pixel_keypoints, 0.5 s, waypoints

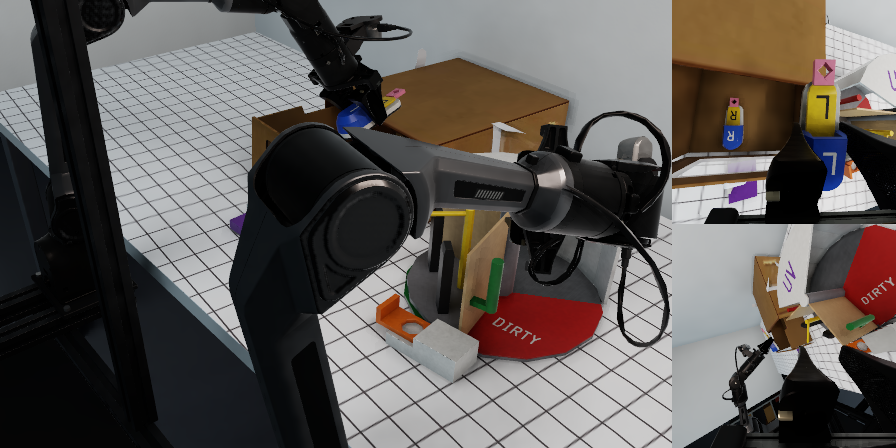R 200 -28 761, -10 -6 99, -10 99 5, 42. L 47 -168 1065, 50 65 57, 61 20 -77, 46. Camera 626, 0 -85 -53

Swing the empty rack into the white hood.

R734481517678454516694526512 L485247529512346556504340522
